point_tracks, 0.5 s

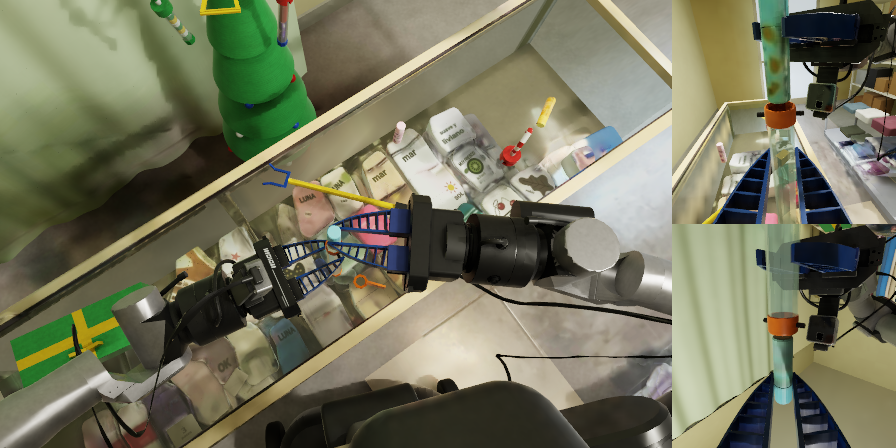R 4 15 598, -100 -8 3, -9 96 -25, 17. L -5 44 705, 91 -40 11, 42 88 -23, 22. Camera 910, 0 -25 -97
0: (435.0, 244.1, 0.595)
1: (340.2, 221.8, 0.603)
2: (337.7, 250.1, 0.593)
10: (257.0, 287.9, 0.691)
11: (338.4, 266.8, 0.700)
12: (326.7, 241.4, 0.709)

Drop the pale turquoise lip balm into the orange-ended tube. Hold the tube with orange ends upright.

0: (434.3, 245.6, 0.600)
1: (339.8, 229.7, 0.606)
2: (338.4, 245.1, 0.601)
10: (257.0, 287.9, 0.691)
11: (335.3, 260.0, 0.702)
12: (329.7, 247.9, 0.707)
